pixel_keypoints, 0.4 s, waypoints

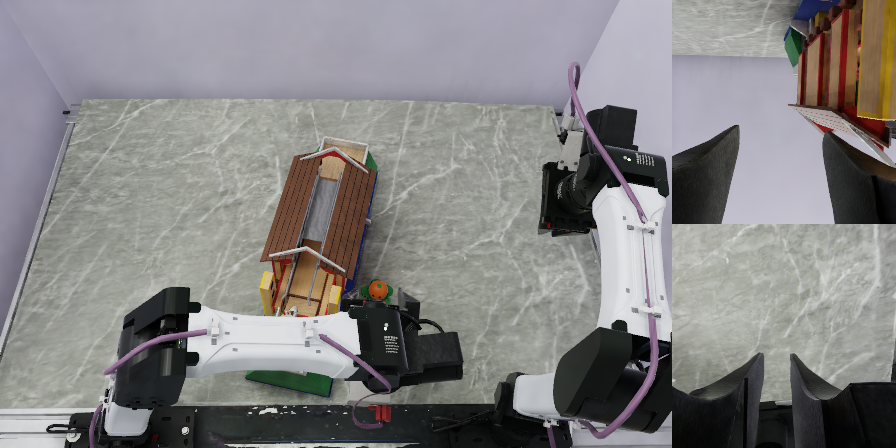R 342 3 898, 2 12 99, 99 12 -4, 19. L 66 113 861, 3 -18 98, -100 -6 1, 61. Camera 974, 3 -52 -85

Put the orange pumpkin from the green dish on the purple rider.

R741488500696501500724505500 L570590593529609572576582588
